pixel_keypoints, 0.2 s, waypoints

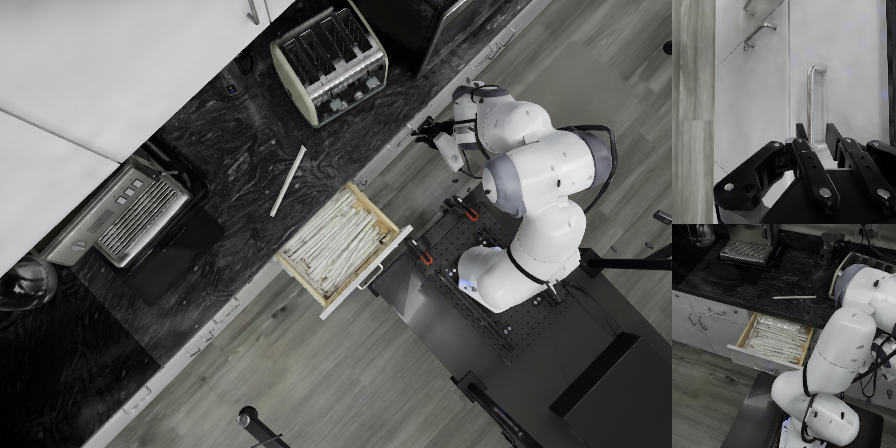R 275 -297 1365, -63 -7 77, -57 -62 -53, 26. Camera 1239, 0 -9 -100

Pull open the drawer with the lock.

R608364504581376502576364506
